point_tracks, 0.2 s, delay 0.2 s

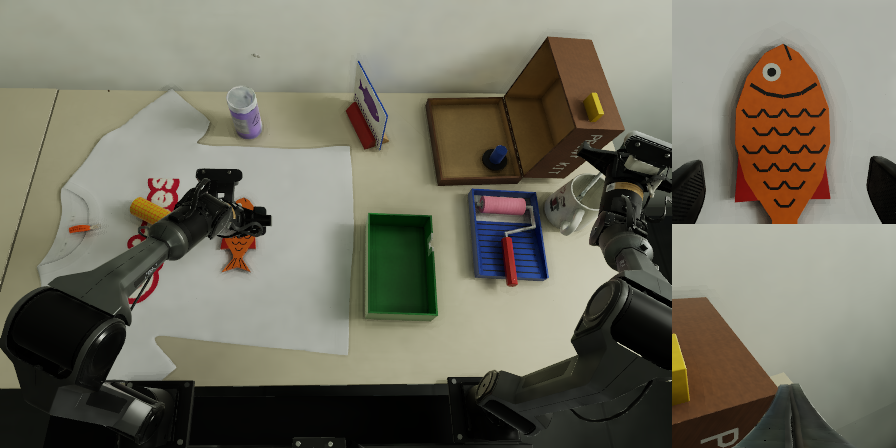R 538 -153 779, 44 -75 49, 89 42 -15, 0. L -204 -3 863, -3 6 100, 100 1 3, 91. Camera 874, 3 -39 -92
0: (624.0, 187.2, 0.720)
1: (626.0, 138.1, 0.780)
2: (637.0, 142.4, 0.777)
10: (220.6, 217.8, 0.743)
11: (262.5, 222.5, 0.864)
12: (207.3, 222.1, 0.861)

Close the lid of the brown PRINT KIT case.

0: (616.5, 167.5, 0.738)
1: (618.9, 120.7, 0.798)
2: (629.6, 124.9, 0.795)
10: (220.3, 217.9, 0.743)
11: (262.5, 222.6, 0.864)
12: (207.0, 222.2, 0.861)
